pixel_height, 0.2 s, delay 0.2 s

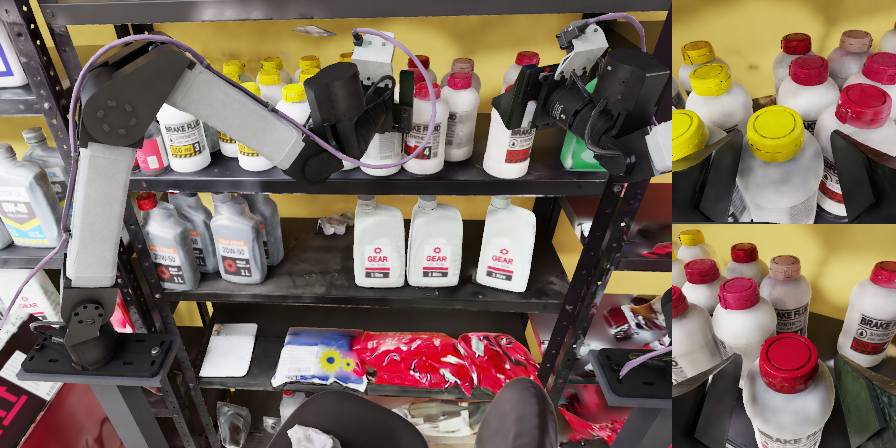R 292 310 763, -36 -11 93, 93 0 36, 75. L 71 311 783, 36 -15 92, 93 4 -35, 73. Camera 450, -2 59 80, 100 4 0

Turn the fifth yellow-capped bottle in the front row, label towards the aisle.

R532083163517543504501 L384093151499525498495
